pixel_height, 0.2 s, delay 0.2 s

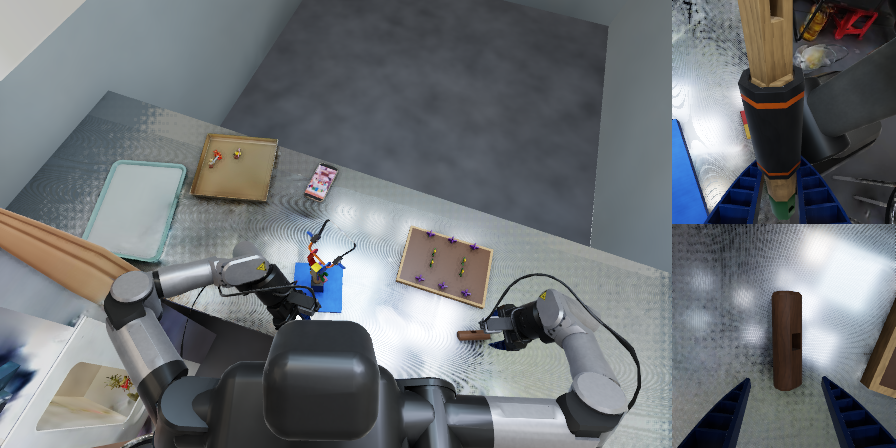R 484 1130 183, -26 96 -2, -4 1 100, 58. L -64 1077 181, 49 72 -49, -41 -31 -86, 24. Camera 1193, 2 90 43, 100 -2 0

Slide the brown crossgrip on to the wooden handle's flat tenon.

R491332058501500500501 L306330115500500500476
